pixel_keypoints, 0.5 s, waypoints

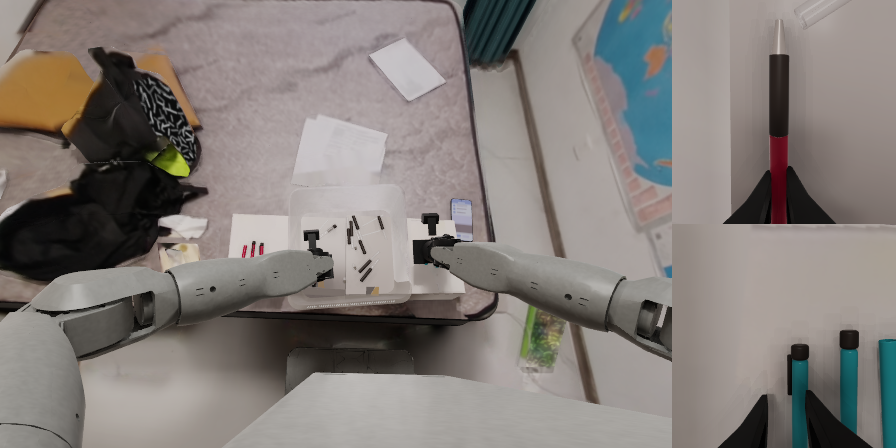R 259 79 987, -2 6 100, 100 -3 2, 23. L -69 133 972, -11 18 98, 99 -8 13, 9. Base. Head 0 68. Camera 1094, 0 -37 -93

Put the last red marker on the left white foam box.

R613535436586535444610534444 L479563490480567491473568492
